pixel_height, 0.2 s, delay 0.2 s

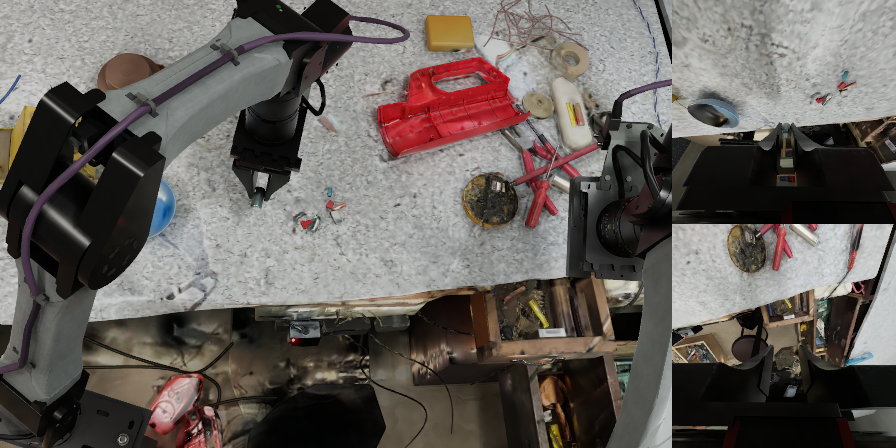R 367 664 221, 16 93 32, 99 -15 -7, 39. L 4 771 339, -2 100 -4, 99 1 -17, 14. Camera 843, 12 93 35, 99 -13 0

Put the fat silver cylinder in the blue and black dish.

R593263179500500500501 L211182084507523498497
